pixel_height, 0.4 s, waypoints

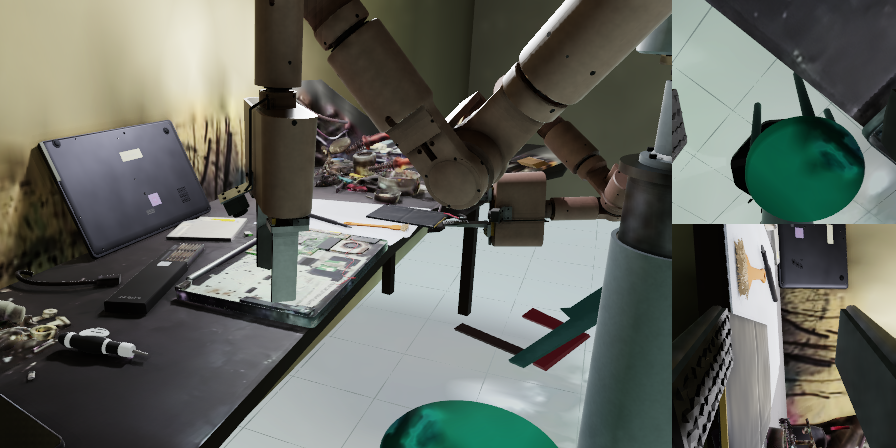R 231 326 1096, -100 4 6, -4 -100 7, 42. L -67 243 580, -5 100 2, -29 -3 96, 82. Camera 364, 0 31 95, 100 0 0

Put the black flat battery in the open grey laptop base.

R448219021506496502499 L275272121500500500499
